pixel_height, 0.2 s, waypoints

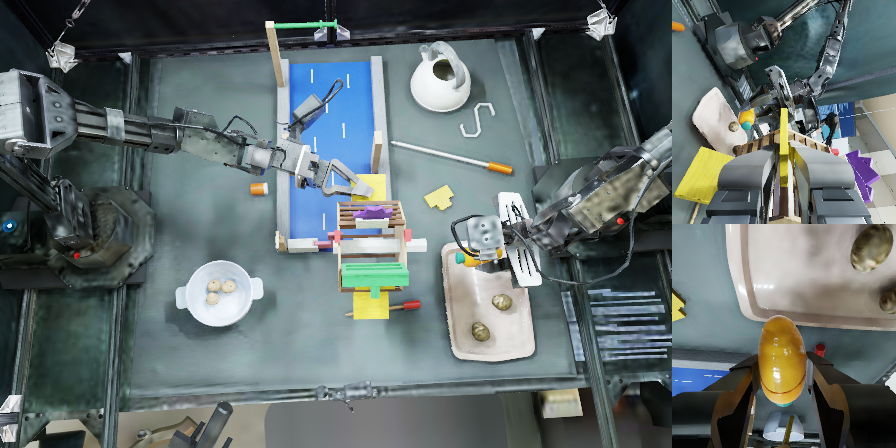R 238 864 227, -45 89 -3, 12 2 -99, 31. L 39 751 302, 96 8 -26, 1 -96 -28, 6. Camera 970, -1 95 32, 100 1 0

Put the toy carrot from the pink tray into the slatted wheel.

R478252172502502502489 L366192219500500500494
